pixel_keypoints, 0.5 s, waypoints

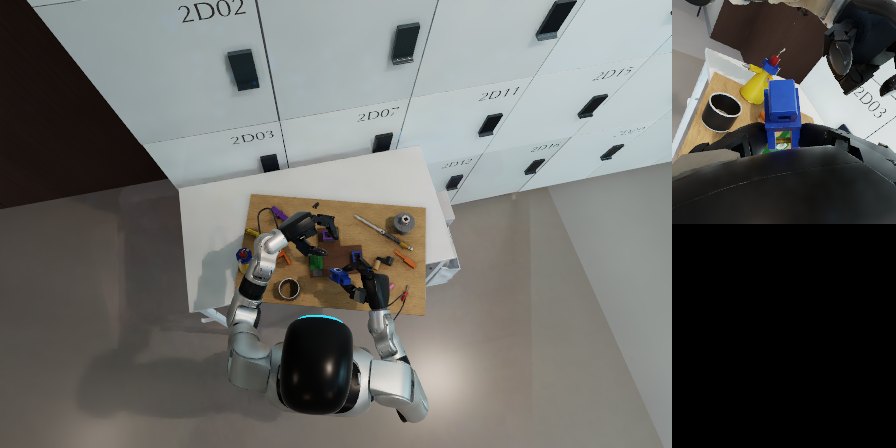R 22 130 1050, -91 -27 31, 20 -95 -23, 23, tips -27 70 135, -27 99 127, -55 42 57. L -15 51 1005, 81 57 15, 57 -82 5, 34, tips 27 60 129, 32 104 128, 56 43 50. Camera 1181, 1 -36 -93

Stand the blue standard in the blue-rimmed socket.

R554597506510567477513556485i500500500 L454489500501515500487546500t500500500i500500500
